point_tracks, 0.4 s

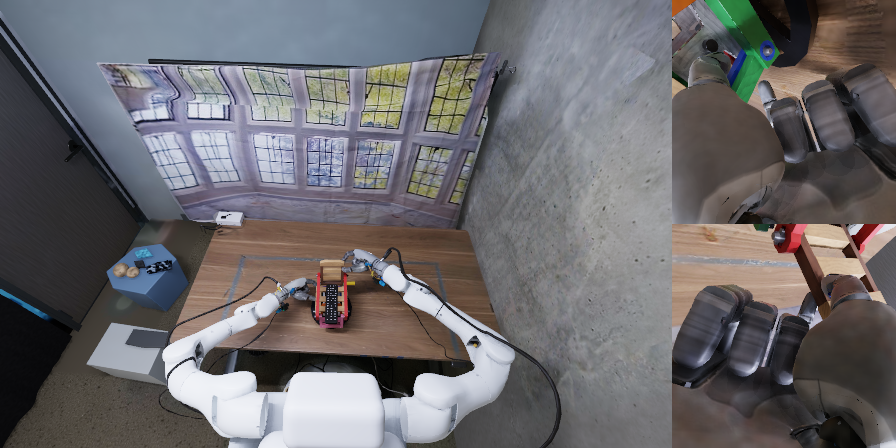R 28 181 1217, -71 52 47, -2 65 -76, 10, tips -48 -158 229, -46 -174 228, -23 -147 130, -4 -151 127, 16 -156 123. L -80 325 1319, 71 58 39, 0 -56 83, 37, tips -71 143 224, -69 188 224, -30 149 127, -9 149 125, 11 154 120. Camera 1293, 1 -65 -76
0: (364.0, 253.4, 1.160)
1: (342.6, 264.1, 1.228)
2: (342.6, 269.5, 1.205)
3: (-0.048, -0.158, 0.229)
4: (-0.046, -0.174, 0.228)
5: (-0.023, -0.147, 0.130)
6: (-0.004, -0.151, 0.127)
7: (0.016, -0.156, 0.123)
10: (298.6, 281.5, 1.272)
11: (318.8, 290.1, 1.343)
12: (318.2, 299.5, 1.295)
13: (-0.071, 0.143, 0.224)
14: (-0.069, 0.188, 0.224)
15: (-0.030, 0.149, 0.127)
16: (-0.009, 0.149, 0.125)
17: (0.011, 0.154, 0.120)

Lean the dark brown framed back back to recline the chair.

0: (364.0, 253.4, 1.160)
1: (342.6, 265.0, 1.224)
2: (342.5, 268.6, 1.209)
10: (285.3, 275.7, 1.246)
11: (307.5, 284.4, 1.314)
12: (306.2, 294.1, 1.264)
13: (-0.070, 0.143, 0.224)
